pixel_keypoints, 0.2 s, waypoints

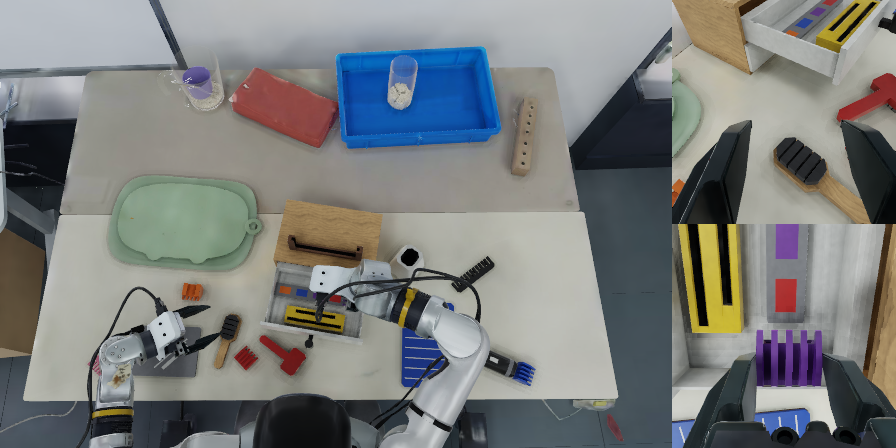R 33 141 1002, -14 32 94, 17 -93 34, 36. L -235 184 980, 82 -25 52, 44 85 -28, 50. Camera 1085, -1 -35 -94

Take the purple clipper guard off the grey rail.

R535592474521620482522604470 L306655513373661526361606527
